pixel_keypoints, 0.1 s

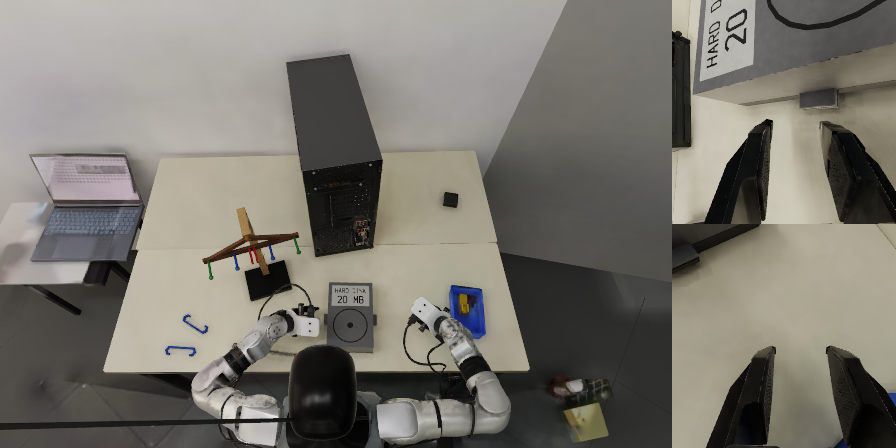R 238 245 1113, -32 -15 94, 63 -77 10, 31. L -58 261 1132, 64 -3 77, 0 100 4, 29. Camera 1147, -3 -53 -85

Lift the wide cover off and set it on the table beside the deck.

R602654505569644502580616501 L449651500480647500480626500
